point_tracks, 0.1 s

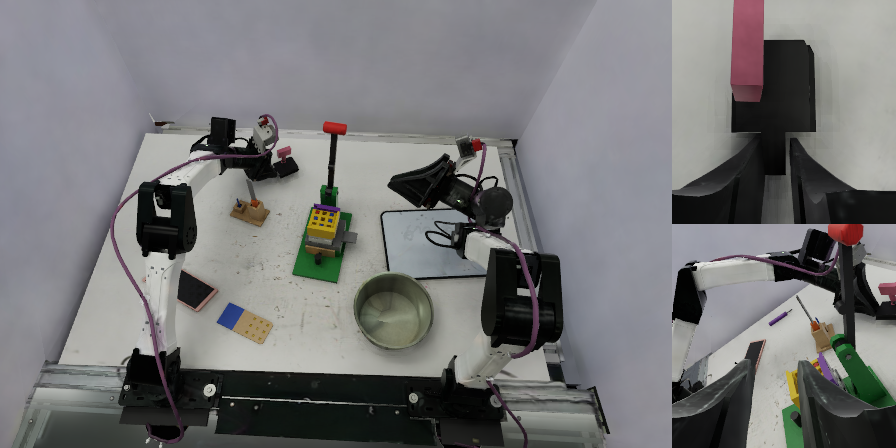R 128 -90 837, -87 -49 5, 28 -40 87, 27. L -184 -156 1165, 72 -5 69, 49 74 -46, 16. Camera 935, 1 -54 -84
0: (448.4, 208.7, 0.831)
1: (395.7, 184.1, 0.817)
2: (399.0, 177.1, 0.858)
10: (235.4, 168.1, 1.082)
11: (274.9, 174.2, 1.157)
12: (269.7, 165.8, 1.173)

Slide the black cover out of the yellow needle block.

0: (448.4, 208.7, 0.831)
1: (395.6, 184.3, 0.816)
2: (398.9, 177.2, 0.858)
10: (235.8, 173.7, 1.096)
11: (273.6, 178.3, 1.175)
12: (270.8, 173.6, 1.184)
